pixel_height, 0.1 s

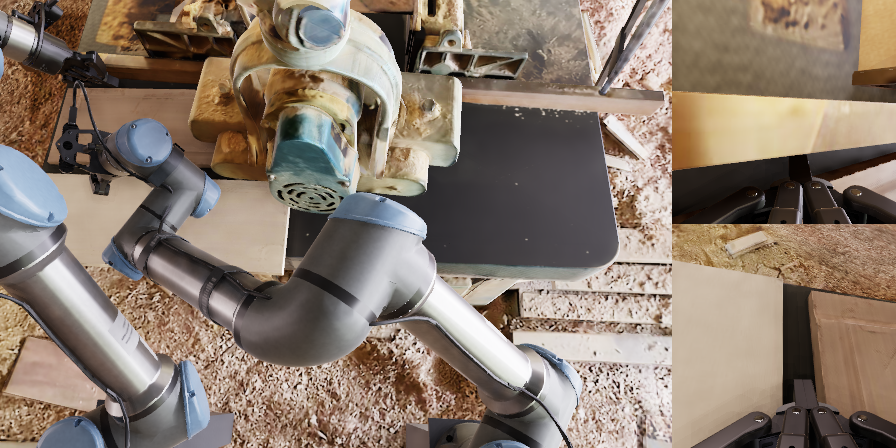R -526 862 450, -69 70 21, 5 -24 97, 0. L -519 858 662, 55 83 12, 83 -55 -4, 0. Camera 878, -3 94 35, 100 3 0

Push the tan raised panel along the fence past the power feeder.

R098169021500500497500 L119082021500500500500
